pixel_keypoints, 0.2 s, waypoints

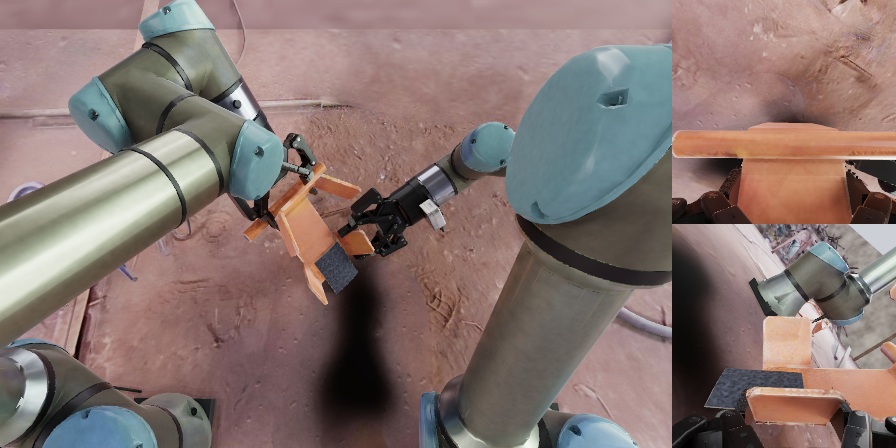R 27 39 743, -83 56 0, -48 -69 -54, 63. L -67 -24 640, 42 68 60, 67 -68 30, 81. Camera 766, -1 -40 -92

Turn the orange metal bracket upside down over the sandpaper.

R567478500519539483510518509 L429395471479462472453500491
